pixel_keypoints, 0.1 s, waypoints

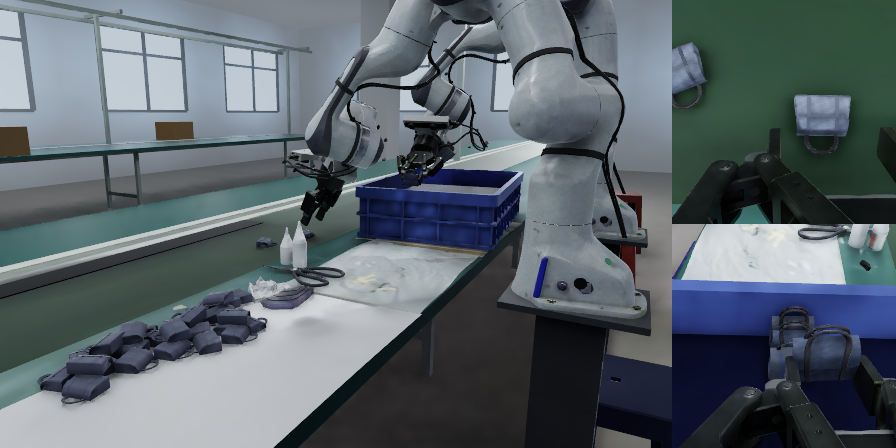R 211 -124 1377, -36 70 -62, -90 -11 41, 41. L -66 -12 1349, -40 81 43, 52 -18 83, 66. Camera 335, 0 -98 -22

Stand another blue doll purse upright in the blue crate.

R591409494585451502577451490 L492439501484491499468498504
